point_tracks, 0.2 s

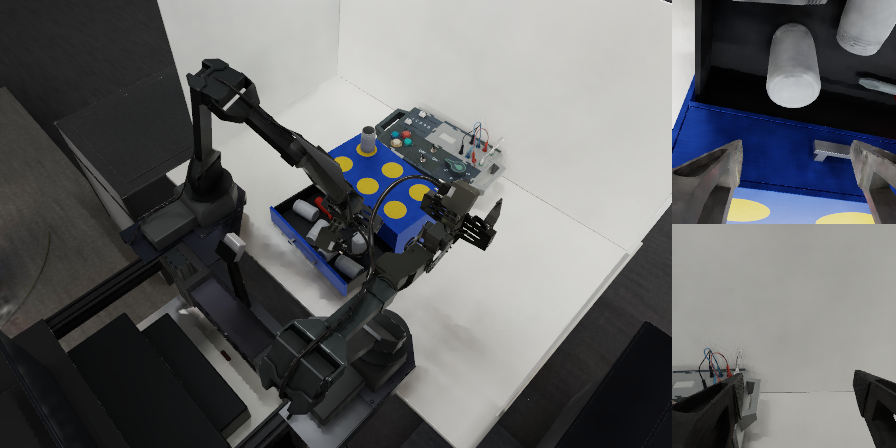R 286 -55 966, 66 -57 49, 75 55 -38, 67. L 58 -4 1202, 25 30 92, -79 -48 38, 65. Camera 1102, 0 -60 -80
0: (446.4, 230.9, 0.908)
1: (461.3, 184.8, 0.983)
2: (499.0, 208.0, 0.950)
10: (348.4, 206.1, 1.092)
11: (345.9, 214.3, 1.218)
12: (373.8, 230.9, 1.186)

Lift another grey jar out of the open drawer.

0: (446.3, 230.9, 0.908)
1: (461.3, 184.8, 0.983)
2: (498.9, 208.0, 0.950)
10: (348.2, 209.7, 1.099)
11: (346.6, 215.7, 1.226)
12: (373.9, 233.6, 1.193)
